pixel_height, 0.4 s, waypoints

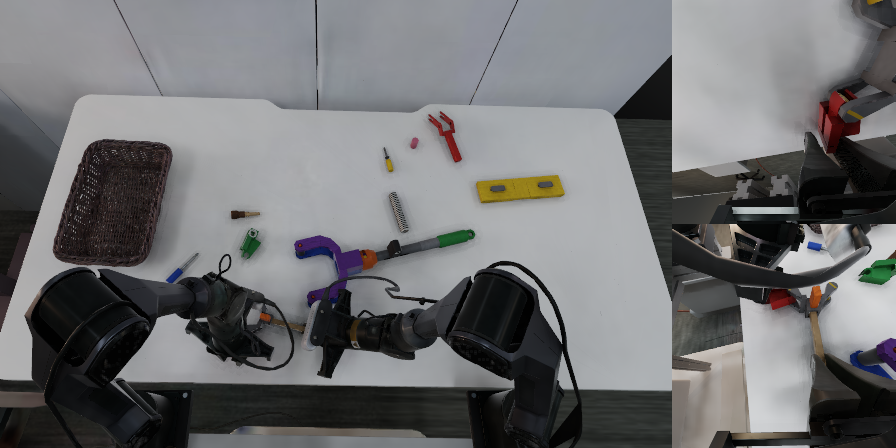R -30 878 162, -69 71 16, 24 1 97, 9. L -177 880 112, -8 96 -27, 95 -1 -30, 24. Camera 903, 2 91 41, 100 -3 0

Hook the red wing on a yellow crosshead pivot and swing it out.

R310330025500500500491 L231355035500501501500
